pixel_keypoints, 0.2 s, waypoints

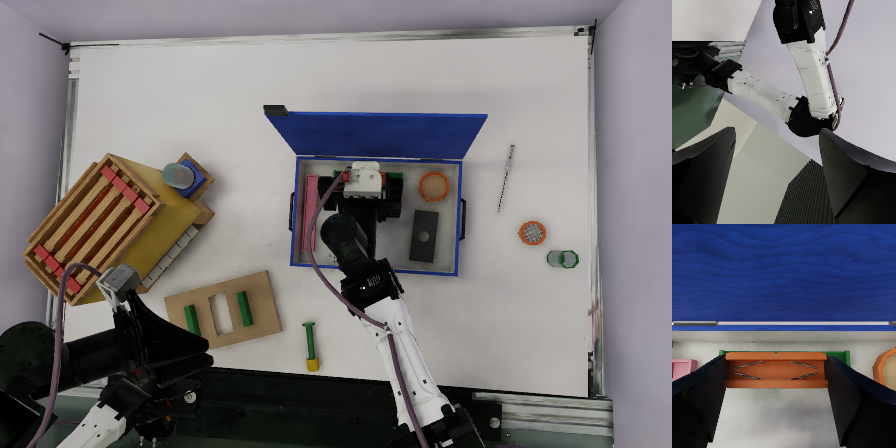R 50 -84 798, 8 -88 46, 99 4 -10, 79. L -185 170 588, 90 -24 37, 19 -54 -82, 68. Camera 896, -13 -5 -99

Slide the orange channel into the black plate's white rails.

R523522495512434494544436499 L268736500362670497367702503
